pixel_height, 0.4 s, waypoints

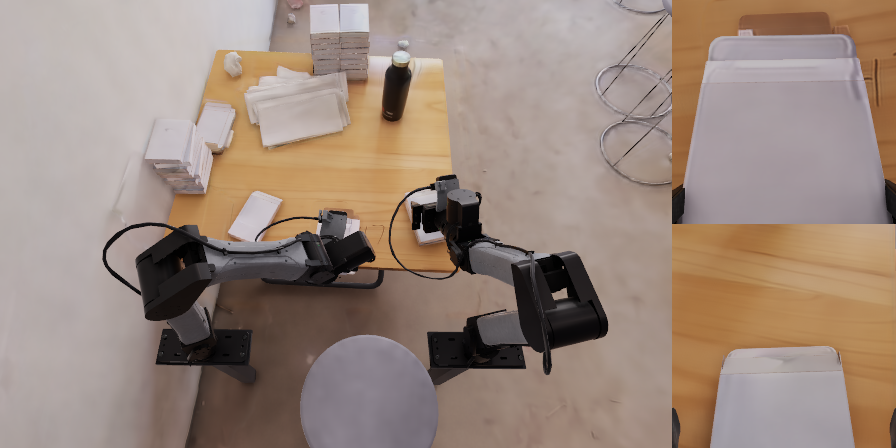R 230 874 521, -16 54 82, 98 0 19, 98. L -23 876 399, 5 79 61, 99 2 -11, 86. Camera 956, -1 88 47, 100 1 0

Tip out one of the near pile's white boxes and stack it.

R432202082500500500500 L341244094473485497498
